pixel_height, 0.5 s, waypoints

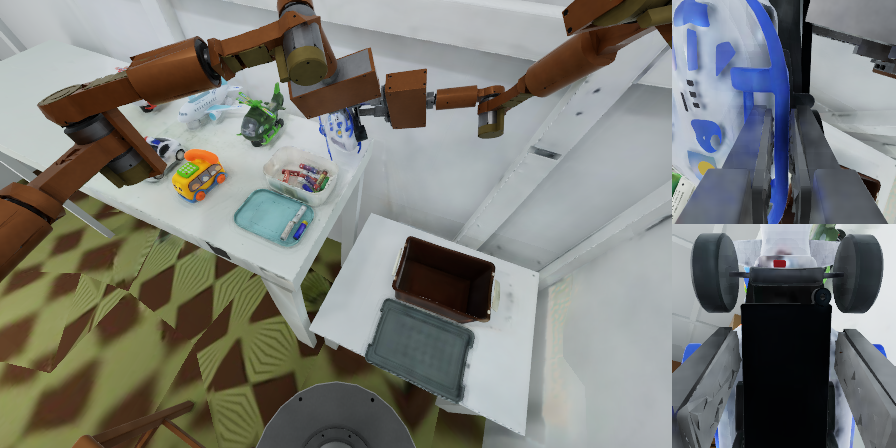R 62 405 600, -95 24 20, 30 88 36, 33. L 30 380 540, 28 84 46, 95 -32 1, 5. Base. Head 0 57. Camera 552, 0 84 54, 100 0 0

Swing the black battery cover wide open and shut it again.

R361108146500499500540 L350114172500502501495 B500500500 E500500
